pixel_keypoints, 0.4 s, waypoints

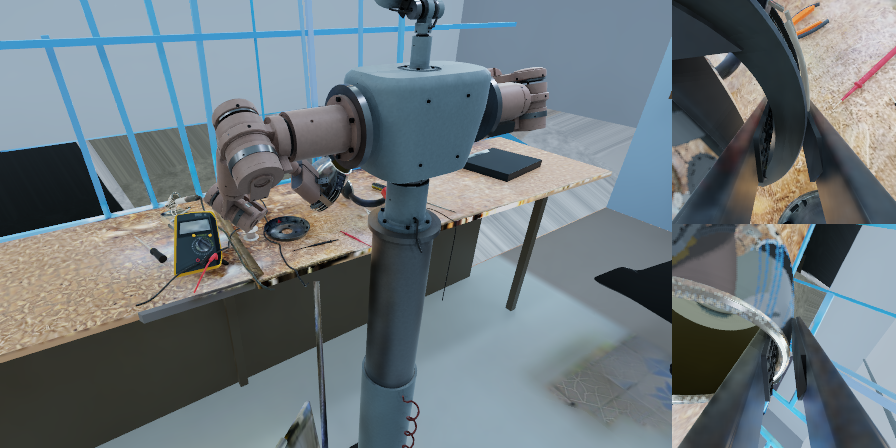R -25 -253 1455, -50 13 85, -58 -78 -23, 10. L -27 -86 1432, 56 49 67, 6 78 -62, 19. Camera 742, 0 -87 -49

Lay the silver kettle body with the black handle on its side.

R510391505494404504492397505 L469435505486468512486462503
